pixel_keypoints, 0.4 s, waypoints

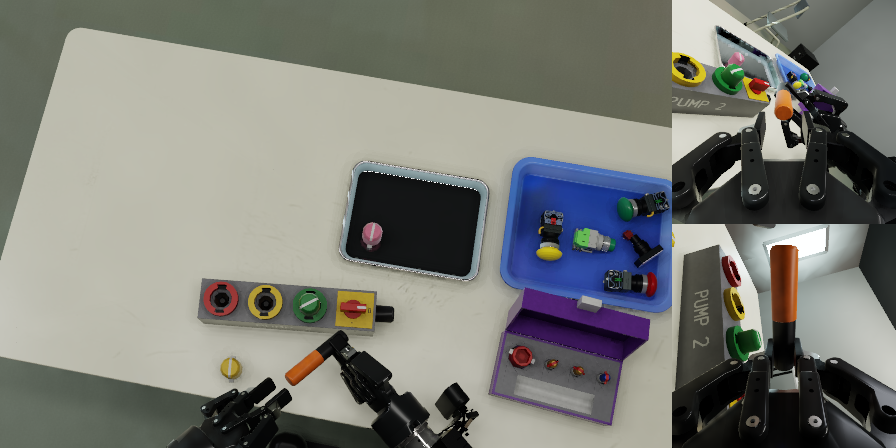R 3 179 1225, -65 -74 18, 20 -39 -90, 22. L -86 237 1179, 74 -55 39, 58 21 -79, 42. Camera 1374, 0 -25 -97

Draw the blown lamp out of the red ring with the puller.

R556776500501685495504678506 L385818508464749506439724509
